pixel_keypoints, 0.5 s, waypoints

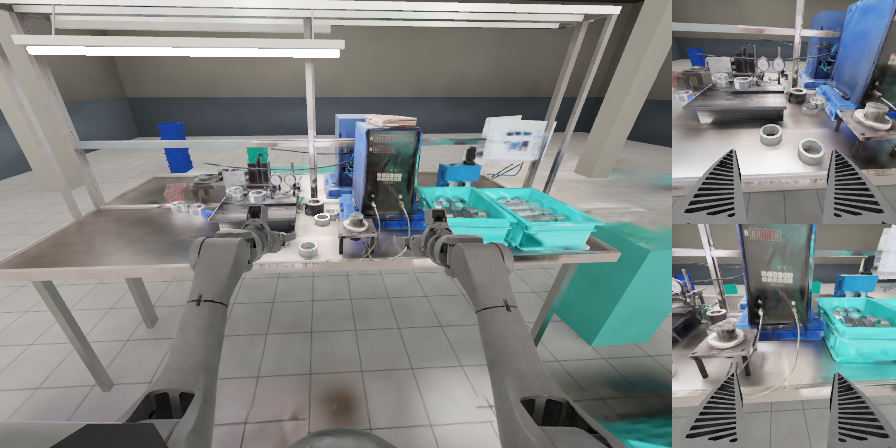R 256 47 877, 0 -4 100, 100 0 0, 119. L -198 38 876, 2 -4 100, 100 -2 -2, 119. Base. Camera 609, 0 -89 -46

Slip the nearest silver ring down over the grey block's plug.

R591528500557521500600522500 L429523500461517500418518500 B525500483
